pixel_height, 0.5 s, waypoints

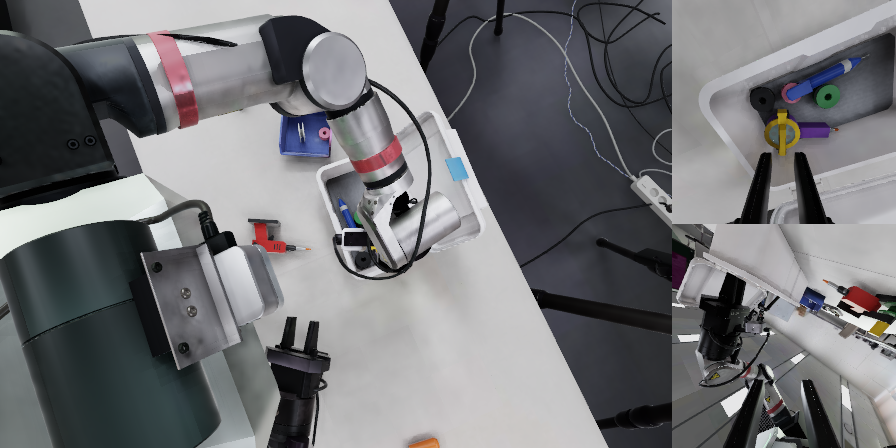R -65 749 -73, 14 -2 99, -89 43 13, 37. L 116 815 84, 0 100 2, 2 -2 100, 22. Camera 918, 0 99 15, 100 0 0

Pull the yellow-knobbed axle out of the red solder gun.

R301325169500500500501 L319239157503501555501
